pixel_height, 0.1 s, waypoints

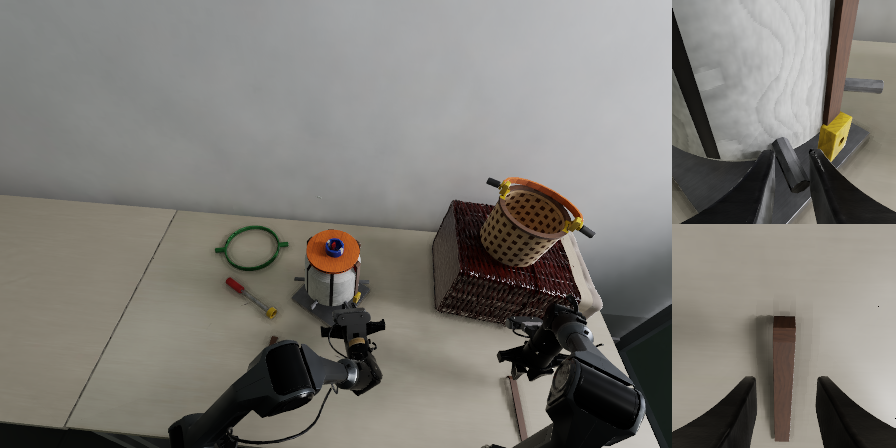R 487 890 302, -1 98 -18, 100 0 -5, 32. L 62 881 466, -11 34 93, 99 -2 13, 19. Camera 962, 2 75 66, 100 -3 0

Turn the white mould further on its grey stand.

R523374073501499500501 L351310079499499502499
